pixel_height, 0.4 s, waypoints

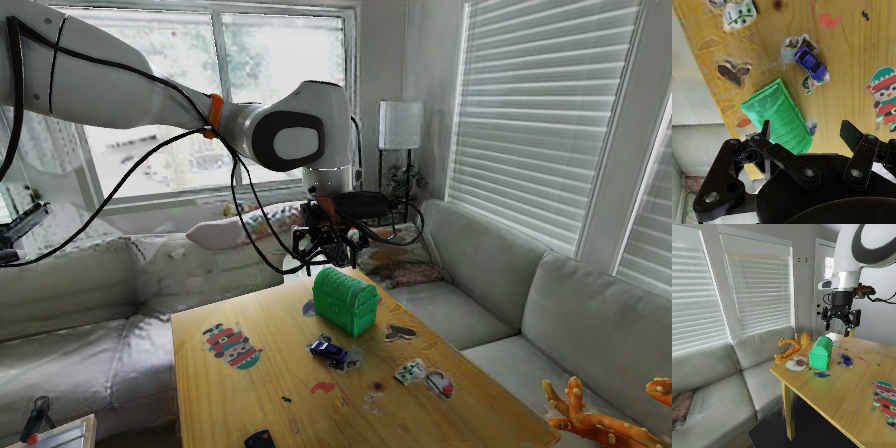R -16 332 584, 2 100 4, -97 2 -25, 88. Camera 480, -1 37 93, 100 2 0

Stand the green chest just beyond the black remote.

R345264139495436501501
